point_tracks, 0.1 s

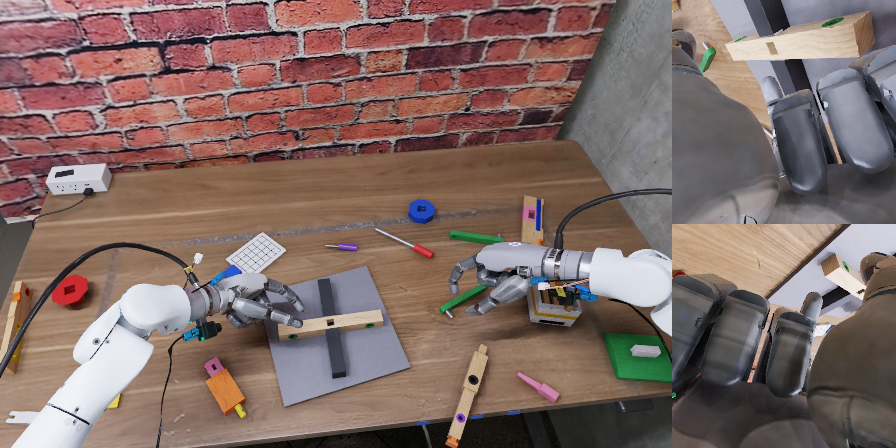R 234 140 849, -43 75 50, 35 65 -68, 37, tips -60 -142 231, -56 -187 232, -26 -147 132, -5 -150 127, 11 -158 120. L -74 173 853, 73 67 16, -3 -20 98, 57, tips -80 135 218, -79 203 218, -34 149 119, -14 153 120, 4 157 115. Camera 873, 0 -65 -76
0: (504.8, 253.1, 0.789)
1: (456.3, 289.0, 0.868)
2: (473.2, 312.8, 0.829)
3: (-0.060, -0.142, 0.231)
4: (-0.056, -0.187, 0.232)
5: (-0.026, -0.147, 0.132)
6: (-0.005, -0.150, 0.127)
7: (0.011, -0.158, 0.120)
10: (245.9, 276.0, 0.834)
11: (296.5, 310.6, 0.891)
12: (294.4, 327.3, 0.815)
13: (-0.080, 0.135, 0.218)
14: (-0.079, 0.203, 0.218)
15: (-0.034, 0.149, 0.119)
16: (-0.014, 0.153, 0.120)
17: (0.004, 0.157, 0.115)

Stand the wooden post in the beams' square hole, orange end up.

0: (500.9, 266.9, 0.784)
1: (455.8, 302.5, 0.867)
2: (477.1, 327.4, 0.830)
3: (-0.060, -0.143, 0.231)
10: (245.9, 275.9, 0.834)
11: (296.6, 310.3, 0.892)
12: (294.3, 327.6, 0.814)
13: (-0.080, 0.136, 0.218)
15: (-0.034, 0.149, 0.120)
